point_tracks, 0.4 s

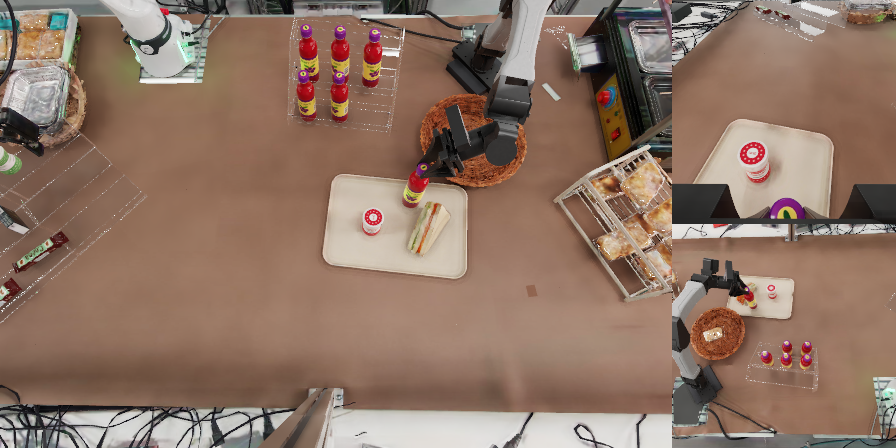R 207 -126 949, -87 29 40, -14 -92 36, 25. Camera 1049, -1 -33 -94
0: (475.3, 152.5, 0.901)
1: (425.9, 179.2, 0.941)
2: (421.8, 162.2, 0.958)

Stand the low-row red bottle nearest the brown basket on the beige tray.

0: (475.1, 152.7, 0.911)
1: (424.9, 173.7, 0.957)
2: (423.1, 166.2, 0.963)
